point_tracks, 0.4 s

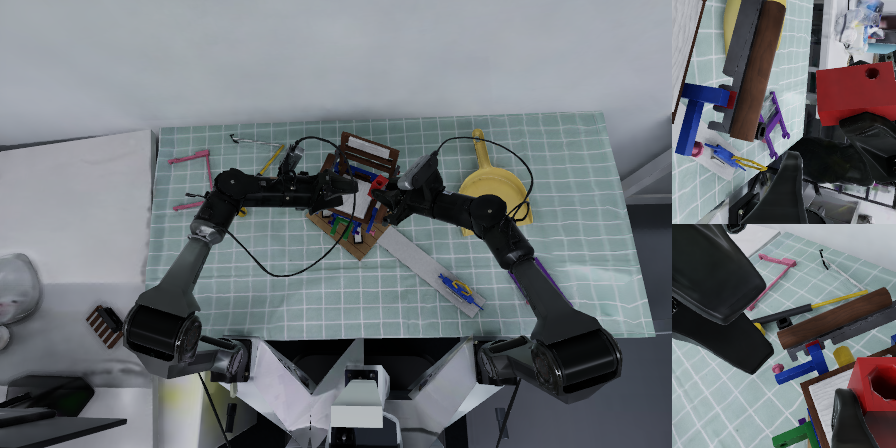R 93 -72 854, -76 -26 59, 60 -65 48, 29. L 16 -61 830, 92 -1 40, 38 -31 -87, 66. Camera 1062, -6 -30 -95
0: (434.9, 202.6, 0.783)
1: (375.2, 196.2, 0.842)
2: (388.2, 181.6, 0.865)
10: (285.7, 191.7, 0.782)
11: (353.2, 184.8, 0.793)
12: (335.9, 200.9, 0.868)

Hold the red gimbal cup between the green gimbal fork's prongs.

0: (438.0, 189.0, 0.791)
1: (380.2, 178.6, 0.848)
2: (385.0, 172.7, 0.858)
10: (290.1, 181.1, 0.791)
11: (356.9, 170.4, 0.793)
12: (342.8, 192.2, 0.868)
